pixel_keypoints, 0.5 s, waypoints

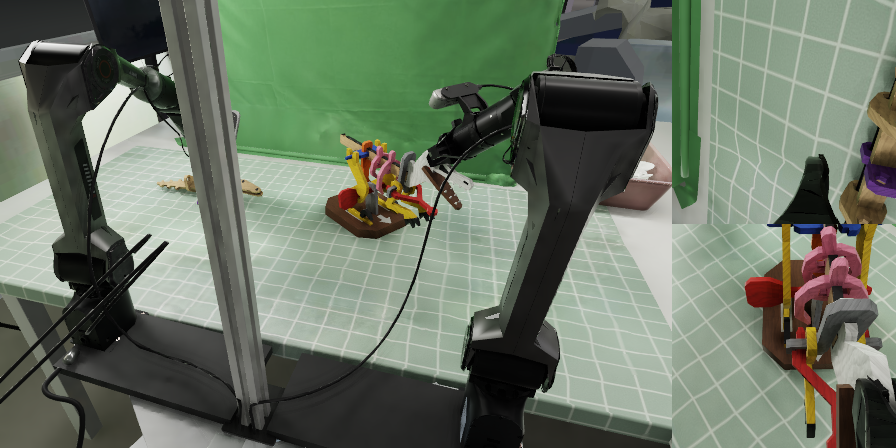R 181 -121 783, -45 24 86, 80 -32 50, 8. L -287 -161 1027, 12 36 93, -8 93 -35, 43. Camera 531, 0 -84 -54

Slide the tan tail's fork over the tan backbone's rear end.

R648360500595403502603400498 L356369524368438507379404519
